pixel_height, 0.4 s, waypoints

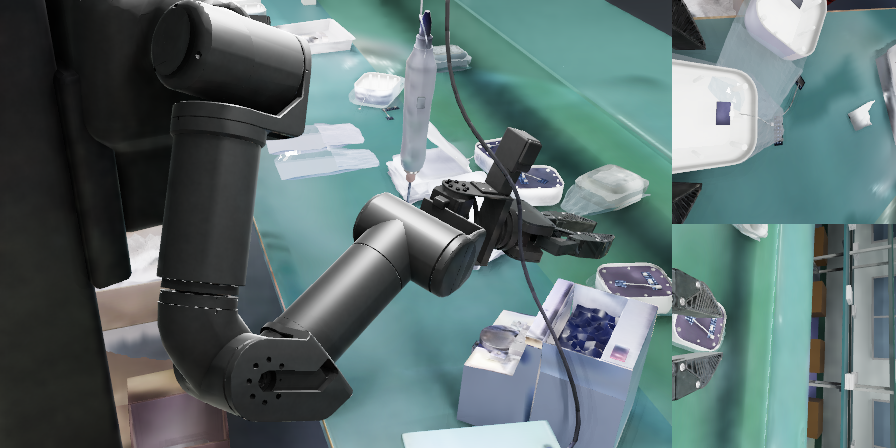R 353 599 961, 88 30 36, 38 0 -92, 34. L -152 723 1684, 7 71 70, 100 0 -10, 108. Camera 754, 0 51 86, 100 0 0

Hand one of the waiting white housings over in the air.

R598238155500500500499 L265112024500499500469
